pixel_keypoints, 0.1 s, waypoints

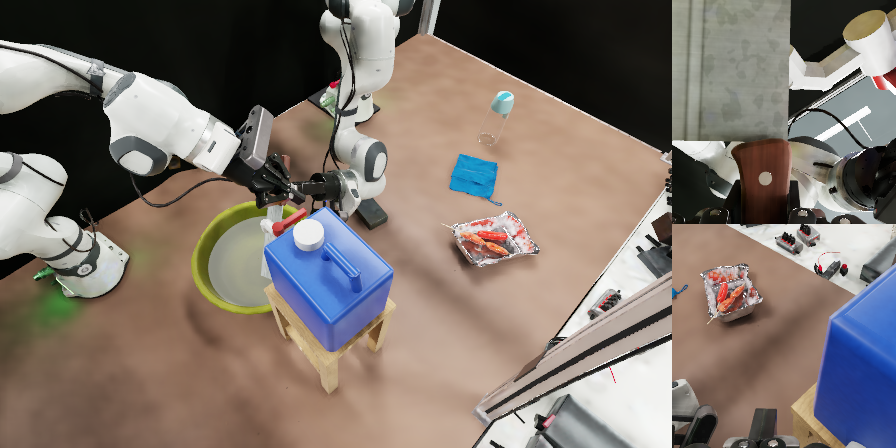R -77 -53 764, 71 43 57, -6 83 -55, 1. L -132 -83 911, -72 11 -68, 69 8 -72, 28. Camera 1004, 0 -57 -82

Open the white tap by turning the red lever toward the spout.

R423428509472470501471478505 L479447500445454507439453483
